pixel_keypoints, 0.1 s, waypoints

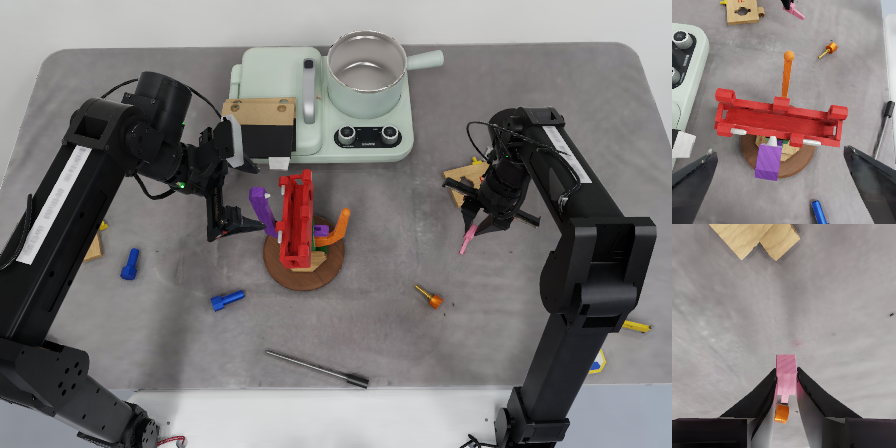R 248 10 884, -20 58 79, 90 43 -10, 13. L -120 -40 712, 63 27 73, 16 87 -46, 91. Camera 873, 0 -42 -91

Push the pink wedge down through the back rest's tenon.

R663428451619473465629479473 L381410468445509490427412492
